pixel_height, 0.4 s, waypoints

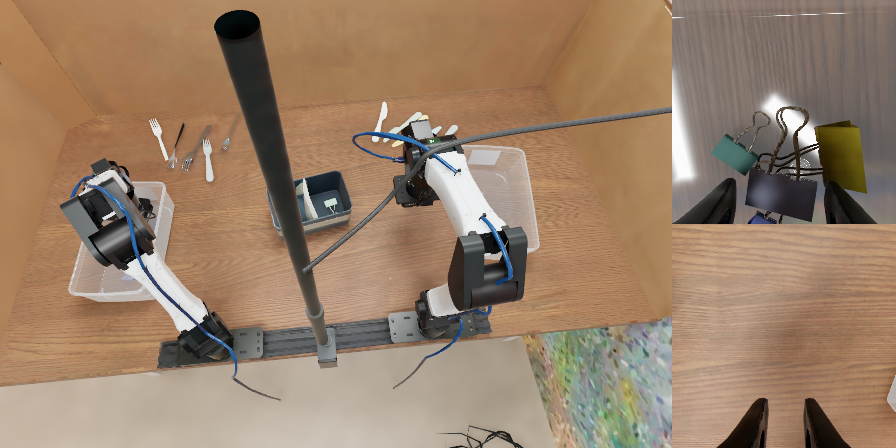R 164 801 474, -1 99 16, 100 0 10, 19. L -558 939 475, -21 98 0, 2 1 100, 45. Camera 965, -2 89 46, 100 2 0

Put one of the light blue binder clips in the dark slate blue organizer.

L143230024499503498490
